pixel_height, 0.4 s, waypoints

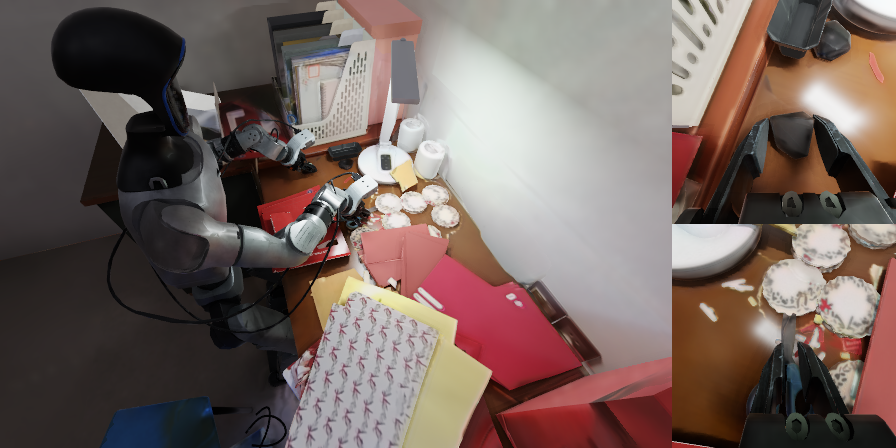R 82 636 516, 57 74 36, 53 0 -85, 13. L -86 634 705, 54 75 39, 59 0 -81, 45. Camera 647, 0 80 60, 100 0 0

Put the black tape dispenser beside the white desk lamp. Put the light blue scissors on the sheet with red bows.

R366211021499500501487 L310164023500500501455
